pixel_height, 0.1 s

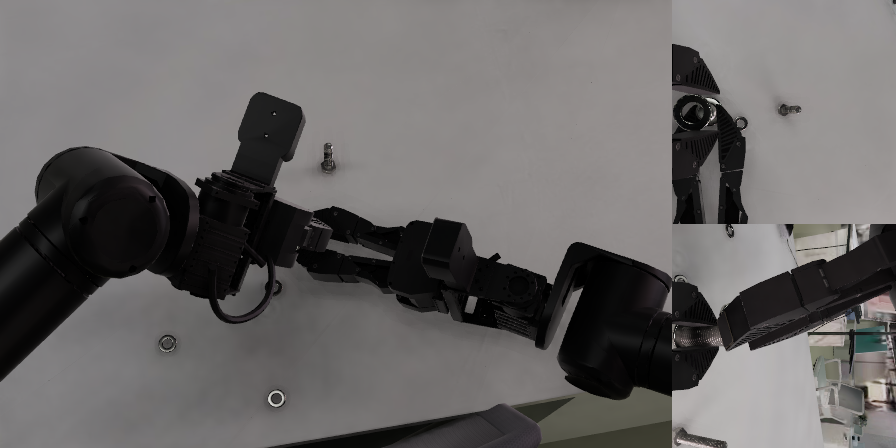R -39 995 336, -90 29 33, 34 0 94, 19. L -47 949 335, 15 93 33, 92 0 -39, 35. Camera 1033, 0 94 33, 100 0 0

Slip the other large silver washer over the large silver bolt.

R301237038500500500481 L295221081500501500494
